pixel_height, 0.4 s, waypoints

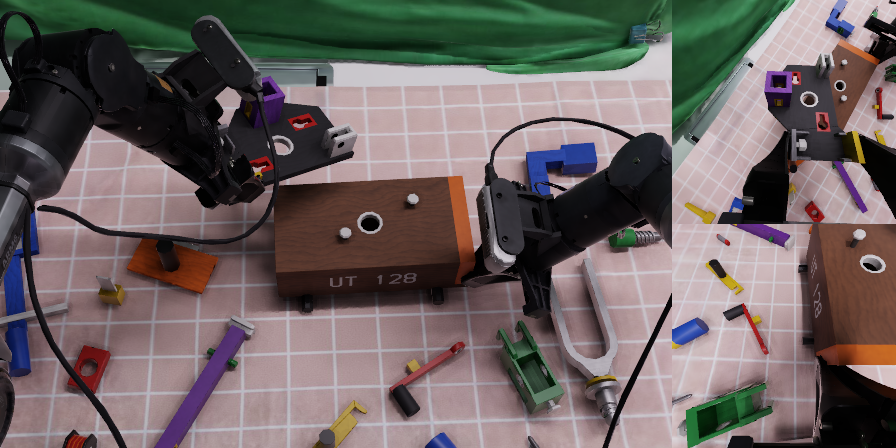R 144 830 411, -61 79 -3, -6 -1 100, 7. L -101 688 464, 40 88 26, 54 0 -84, 71. Camera 861, 0 87 49, 100 0 0

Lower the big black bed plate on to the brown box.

R474274031500500500493 L300194133507548475459
